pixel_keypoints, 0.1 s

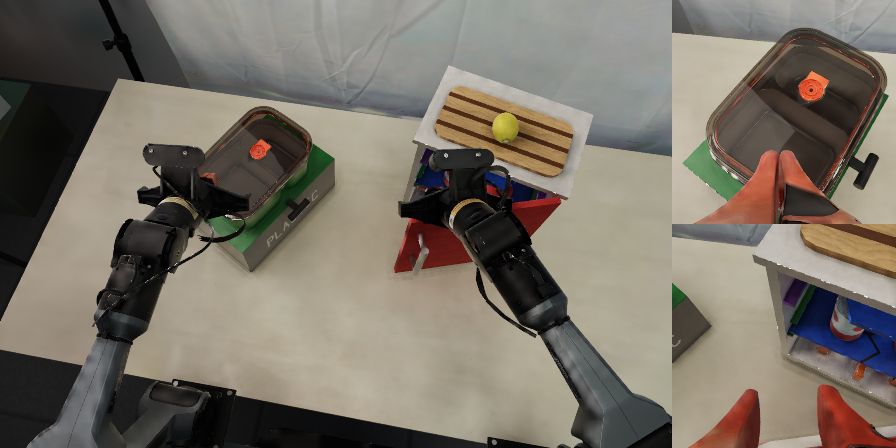R 169 -46 770, -8 -30 95, 100 -3 7, 32. L -200 -67 762, 9 -43 90, 100 7 -6, 0. Camera 970, 0 -43 -90

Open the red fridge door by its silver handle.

R627462554590443551624443548 L355450512386417514375416514
